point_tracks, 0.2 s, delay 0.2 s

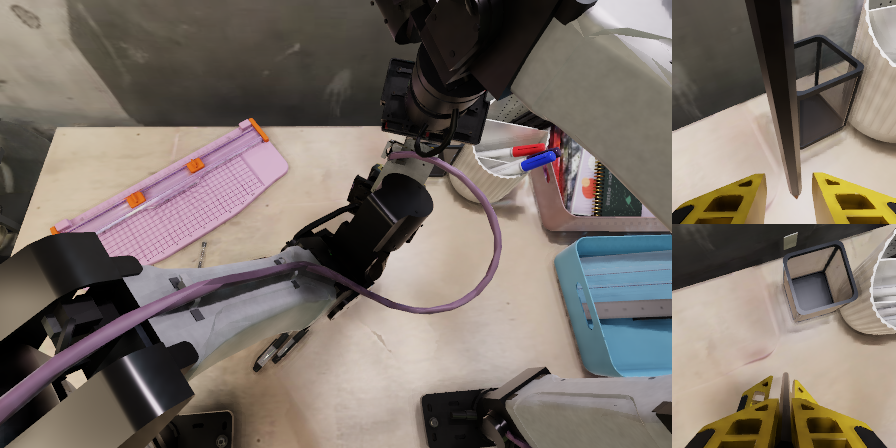R 104 -123 423, 10 -5 99, 97 23 -9, 6. L 94 -68 524, 37 -60 71, 90 43 -11, 23. Camera 571, 3 -39 -92
0: (441.7, 89.4, 0.304)
1: (411.4, 119.8, 0.425)
2: (432.8, 124.2, 0.422)
10: (375.7, 227.2, 0.439)
11: (412.5, 184.5, 0.522)
12: (385.9, 172.5, 0.526)

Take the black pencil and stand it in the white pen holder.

0: (442.4, 88.1, 0.302)
1: (414.4, 119.5, 0.422)
2: (430.8, 123.2, 0.420)
10: (376.4, 227.0, 0.438)
11: (413.9, 184.0, 0.520)
12: (386.7, 171.6, 0.525)
